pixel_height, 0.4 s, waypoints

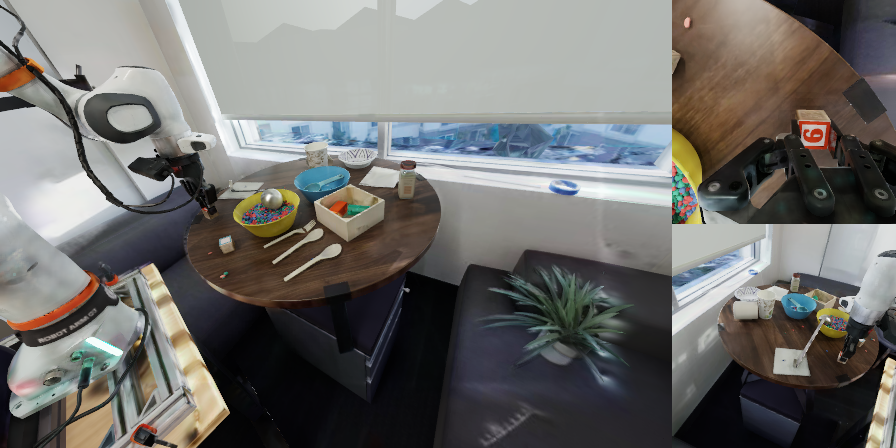R -411 329 557, -1 100 -1, -84 0 54, 30. Camera 373, -6 60 80, 99 10 0

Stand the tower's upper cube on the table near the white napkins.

R210213029501502499471
